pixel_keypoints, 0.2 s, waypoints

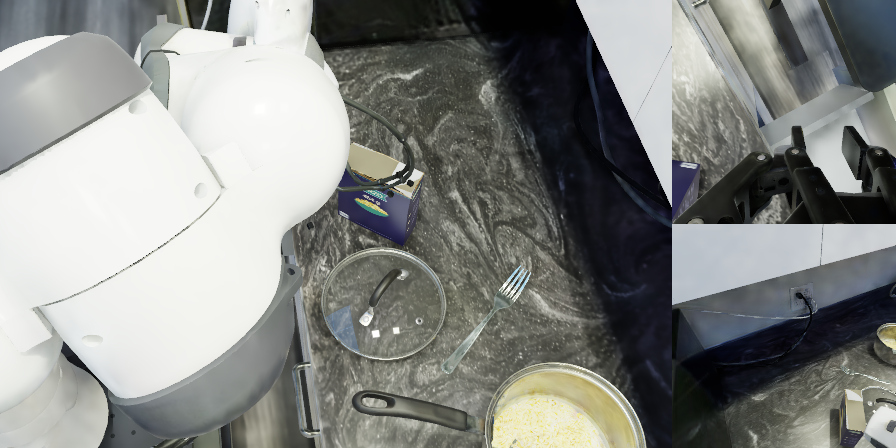R -114 -51 1032, -16 58 80, -93 -35 7, 33. Camera 943, 0 -53 -85

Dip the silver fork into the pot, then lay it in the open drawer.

R469380451481491449441466455
